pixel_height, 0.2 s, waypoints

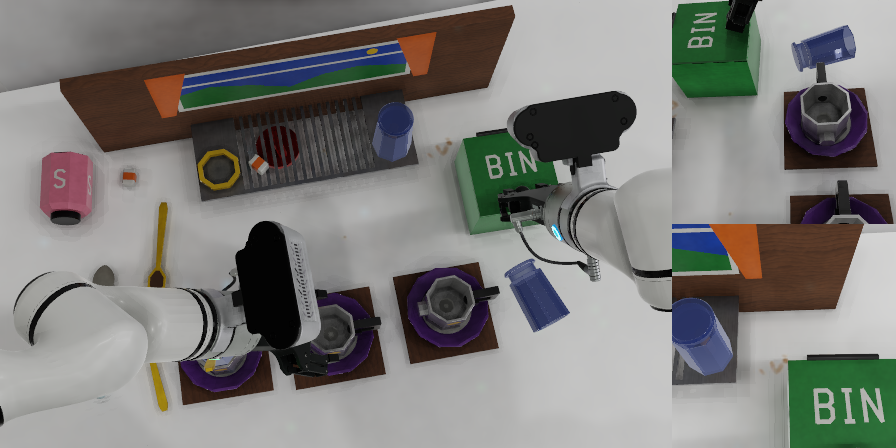R 201 831 283, -7 90 42, 98 0 18, 28. L -17 844 146, 49 86 14, 18 5 -98, 59. Camera 929, 0 96 29, 100 0 0

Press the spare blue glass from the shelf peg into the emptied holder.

R533191129500501501530 L319327085500500500501
